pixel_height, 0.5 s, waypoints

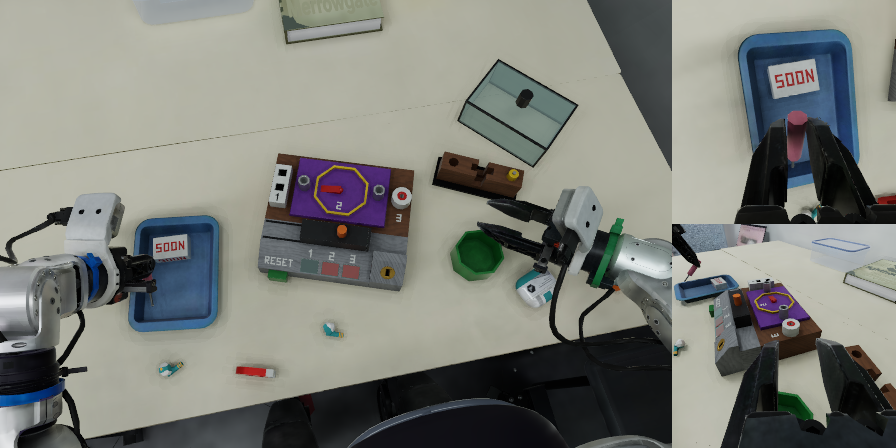R 185 561 218, -86 26 45, 46 -1 89, 23. L -244 615 174, 17 90 40, 99 -16 -6, 11. Camera 686, 0 94 35, 100 0 0

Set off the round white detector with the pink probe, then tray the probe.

R490217126500500500501 L142269040497494503489
